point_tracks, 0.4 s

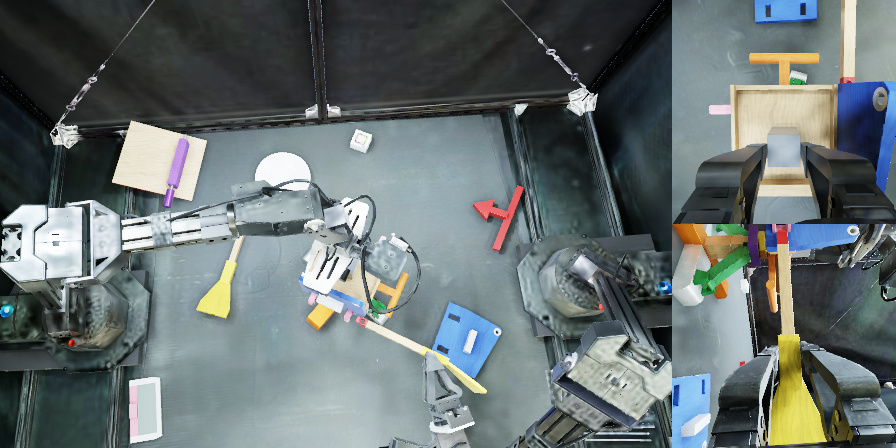R 158 225 808, -33 -90 30, 0 -32 -95, 20. L 19 68 816, 25 41 88, -43 86 -28, 28. Camera 981, -1 -32 -95
0: (459.2, 431.7, 0.772)
1: (427.9, 359.0, 0.826)
2: (432.3, 357.7, 0.789)
10: (328.5, 236.4, 0.711)
11: (341.3, 276.5, 0.809)
12: (353.2, 251.7, 0.822)

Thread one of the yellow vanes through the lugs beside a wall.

0: (455.1, 428.2, 0.773)
1: (425.8, 355.3, 0.819)
2: (427.9, 354.6, 0.800)
10: (328.5, 236.4, 0.711)
11: (344.8, 269.2, 0.813)
12: (349.8, 258.8, 0.818)
